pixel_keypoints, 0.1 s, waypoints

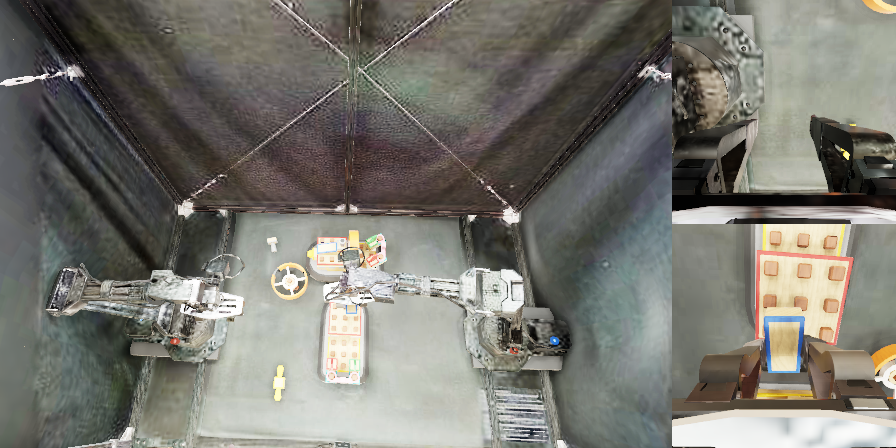R 43 227 1079, 1 45 89, -100 2 0, 31. L -305 250 1023, 1 44 90, 100 2 -3, 46. Camera 1228, 0 -44 -90

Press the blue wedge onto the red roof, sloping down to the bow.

R513605498515623498507623498 L374620500399638500378636500
